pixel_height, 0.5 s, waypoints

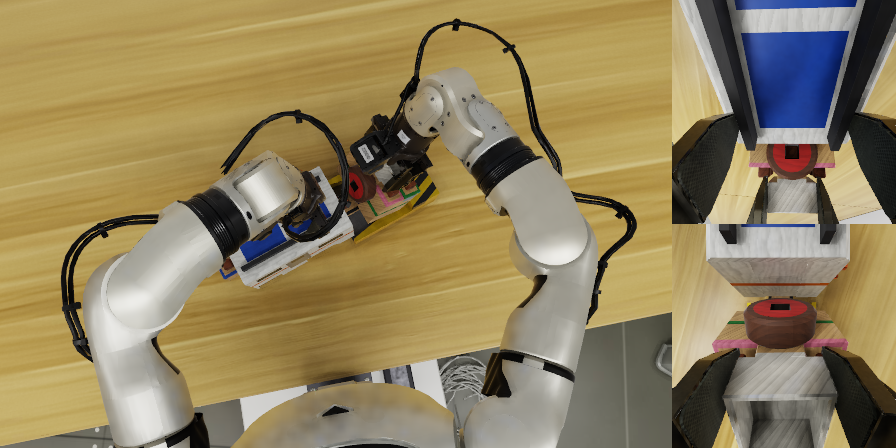R 54 720 218, -36 91 -19, -49 -1 87, 52. L -32 722 170, 21 97 12, -48 0 88, 64. Camera 894, 0 98 20, 100 0 0

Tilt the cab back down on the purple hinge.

R360181162493500512498 L312205172500500500459
